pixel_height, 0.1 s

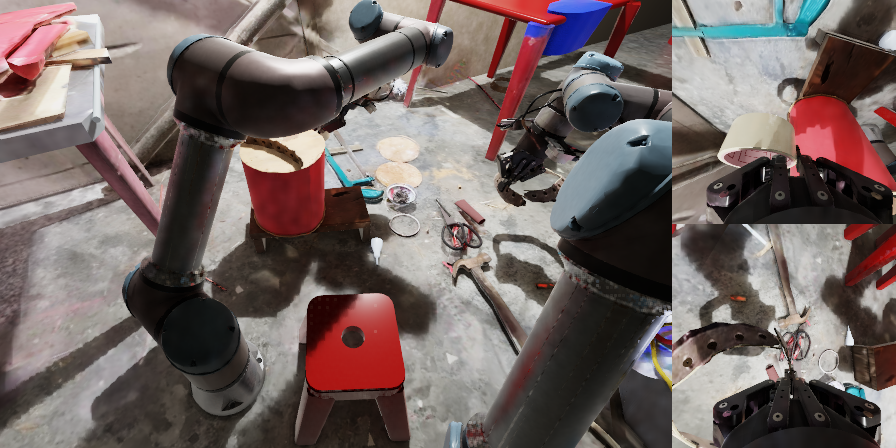R 433 545 645, -24 97 0, -97 -24 -1, 1. L -60 479 793, -70 66 -26, 34 -1 -94, 15. Camera 733, 0 73 68, 100 0 0

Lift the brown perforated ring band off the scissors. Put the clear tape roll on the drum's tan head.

R544182217500500500499 L334105345501509500485
